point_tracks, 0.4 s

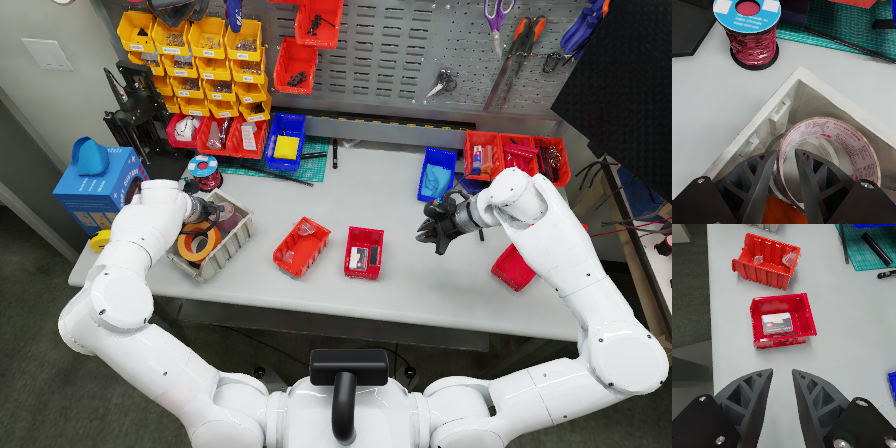R 209 24 1008, -48 27 84, 33 -83 45, 15. L -373 -34 1185, 3 4 100, 100 -8 -2, 15. Camera 1089, 1 -55 -84
0: (453.9, 220.5, 0.908)
1: (417.7, 239.6, 1.001)
2: (420.9, 227.9, 1.016)
10: (193.9, 209.3, 1.065)
11: (215.2, 211.9, 1.185)
12: (203.5, 212.8, 1.185)

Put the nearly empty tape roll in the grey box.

0: (454.0, 220.6, 0.908)
1: (417.7, 239.8, 1.000)
2: (421.0, 227.9, 1.016)
10: (191.7, 205.0, 1.049)
11: (213.4, 208.0, 1.168)
12: (201.6, 208.9, 1.169)
